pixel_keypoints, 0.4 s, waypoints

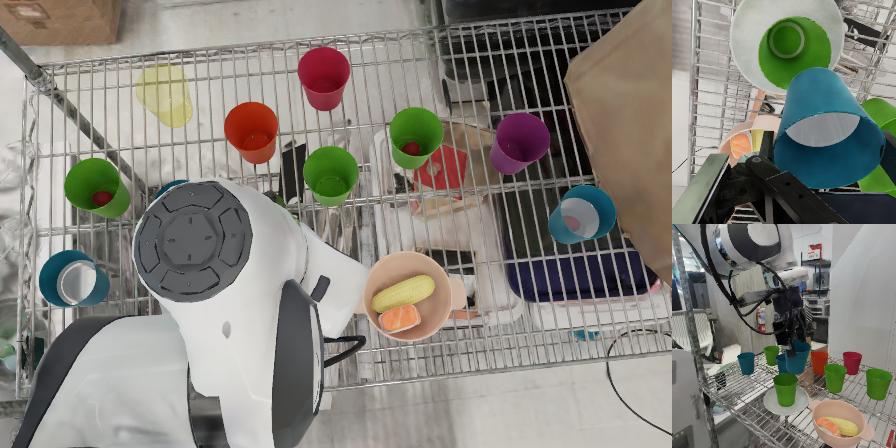R -41 48 679, 11 11 99, -32 -94 15, 75. Camera 855, 0 -26 -97

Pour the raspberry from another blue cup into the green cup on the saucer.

R367532501407589502402517496
